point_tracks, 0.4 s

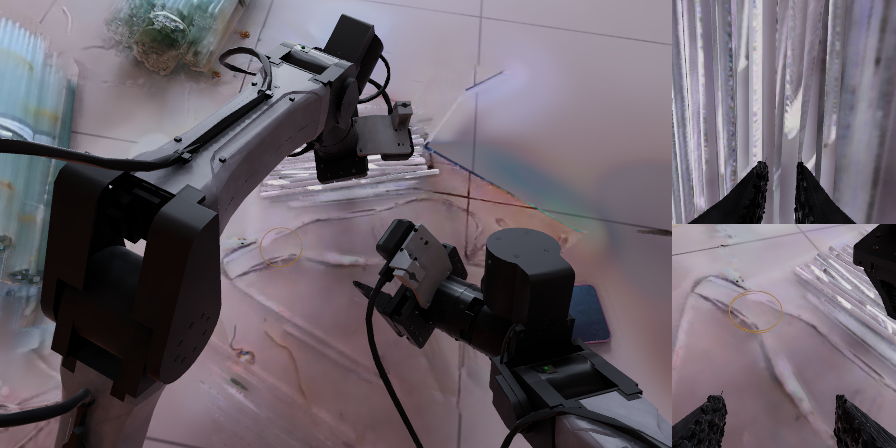R 48 54 518, -68 -28 67, 59 -76 28, 54. L 18 -91 650, 19 19 96, 13 97 -22, 16. Camera 581, 2 -42 -91
0: (464.3, 310.9, 0.437)
1: (357.9, 294.2, 0.508)
2: (392.9, 245.1, 0.529)
10: (332.0, 131.8, 0.534)
11: (349.6, 175.1, 0.646)
12: (346.4, 152.4, 0.654)

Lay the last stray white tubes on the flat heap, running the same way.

0: (464.3, 310.9, 0.438)
1: (358.0, 294.1, 0.508)
2: (392.8, 245.3, 0.529)
10: (329.8, 117.0, 0.503)
11: (351.4, 162.1, 0.615)
12: (347.5, 136.1, 0.622)
